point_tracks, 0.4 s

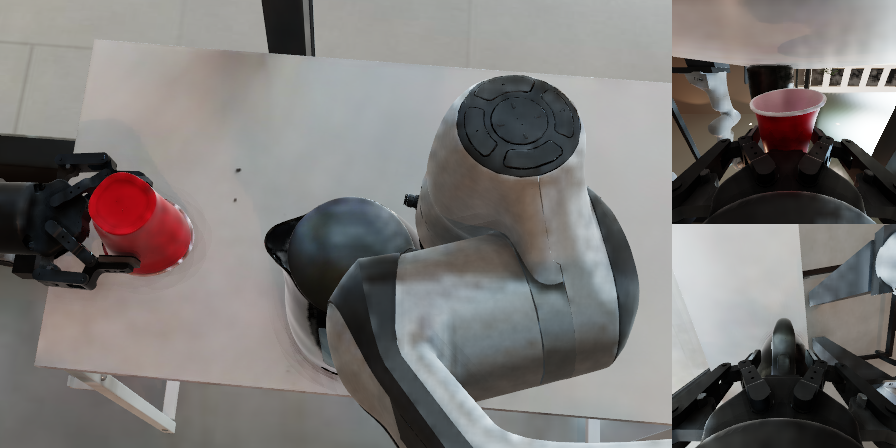R 102 46 843, 0 31 95, -22 93 -30, 70. L -204 -2 966, 98 3 -18, 9 -95 31, 77. Camera 1019, 0 -32 -95
0: (468.6, 235.0, 0.729)
1: (459.7, 228.5, 0.857)
2: (440.8, 324.1, 0.829)
10: (27.1, 218.6, 0.988)
11: (143.1, 177.5, 0.981)
12: (128.6, 267.7, 0.951)

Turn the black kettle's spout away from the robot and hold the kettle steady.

0: (468.4, 234.8, 0.729)
1: (455.8, 249.7, 0.850)
2: (444.7, 302.6, 0.835)
10: (30.1, 222.3, 0.997)
11: (144.6, 181.5, 0.988)
12: (130.5, 271.4, 0.959)
